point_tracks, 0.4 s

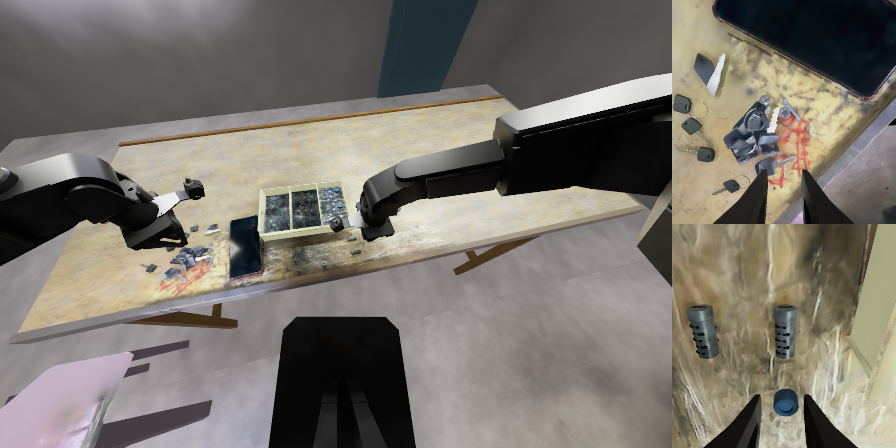R 91 29 518, 1 51 86, -22 -84 50, 26. L -331 32 397, 0 50 86, 68 64 -37, 20. Base. Camera 478, 0 -51 -86
0: (376.7, 209.5, 0.414)
1: (371.7, 242.1, 0.506)
2: (366.5, 227.6, 0.529)
10: (124.1, 206.0, 0.293)
11: (182.7, 245.8, 0.390)
12: (175.7, 233.1, 0.405)
base: (0.000, 0.000, 0.000)

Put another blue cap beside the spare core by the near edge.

0: (375.2, 184.2, 0.373)
1: (369.7, 224.8, 0.465)
2: (364.3, 209.5, 0.488)
10: (124.3, 206.0, 0.294)
11: (182.8, 246.1, 0.390)
12: (175.7, 233.0, 0.405)
base: (0.000, 0.000, -0.001)
